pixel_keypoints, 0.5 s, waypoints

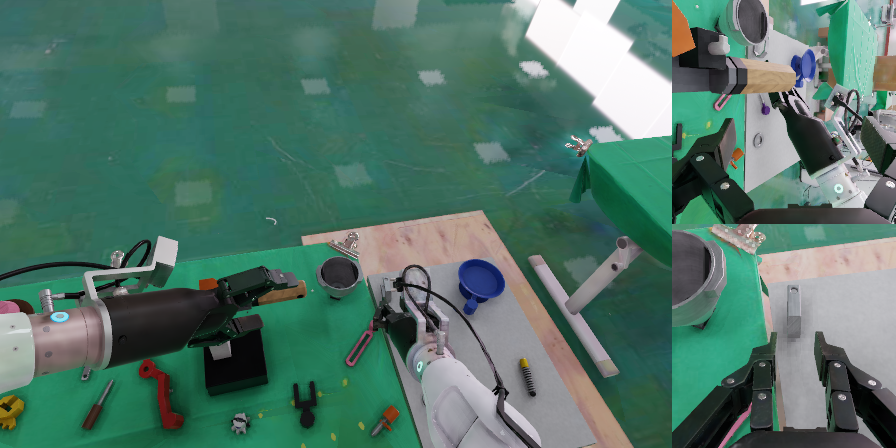R 113 156 817, -9 -16 98, 100 0 9, 30. L -80 108 587, 67 -1 74, 55 -67 -50, 96. Camera 763, 7 -65 -75

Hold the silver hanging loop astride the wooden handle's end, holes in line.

R572652510545616509567616508 L367636500464578500426648500
